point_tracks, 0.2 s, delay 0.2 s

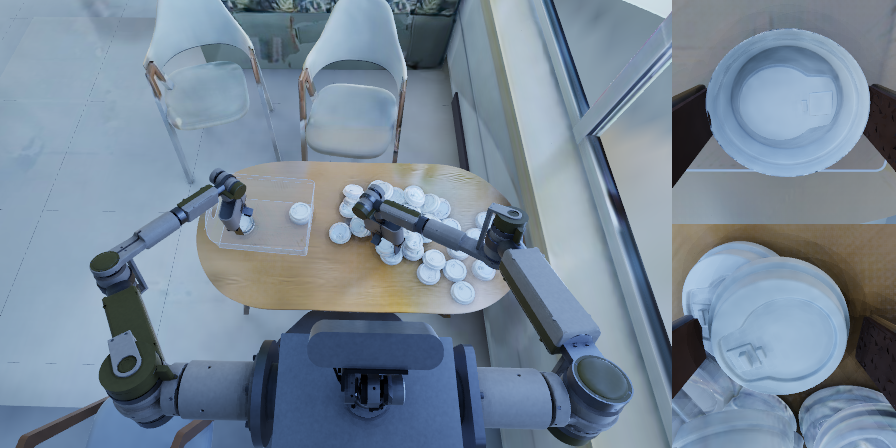R 178 71 1335, 21 55 81, -74 -46 50, 84. L -339 -9 1363, 1 43 90, -10 90 -43, 81. Camera 1268, -1 -43 -90
0: (382.8, 225.6, 1.238)
1: (398.5, 251.5, 1.309)
2: (374.8, 237.2, 1.361)
10: (233.5, 205.8, 1.255)
11: (239.1, 234.3, 1.342)
12: (244.8, 209.2, 1.385)

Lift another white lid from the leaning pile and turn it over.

0: (382.9, 226.2, 1.241)
1: (398.5, 252.0, 1.312)
2: (374.9, 237.8, 1.364)
10: (233.8, 206.3, 1.258)
11: (240.4, 229.5, 1.353)
12: (243.9, 214.5, 1.379)
